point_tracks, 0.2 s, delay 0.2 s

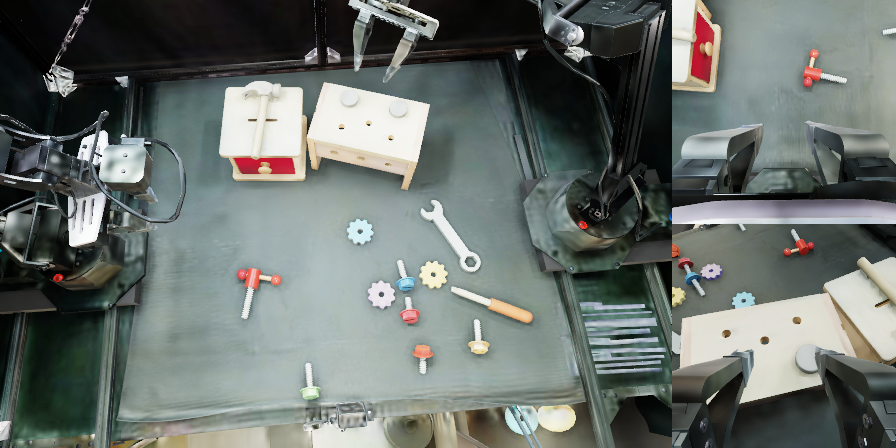R 64 -269 751, -36 87 33, -89 -43 15, 47. L -275 -17 635, 42 27 87, 8 94 -33, 36. Camera 825, 0 -33 -94
0: (401.3, -1.8, 0.712)
1: (390.3, 77.2, 0.746)
2: (355.6, 62.8, 0.756)
10: (72.2, 183.4, 0.531)
11: (148.3, 230.0, 0.626)
12: (150.8, 194.8, 0.644)

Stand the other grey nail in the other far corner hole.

done
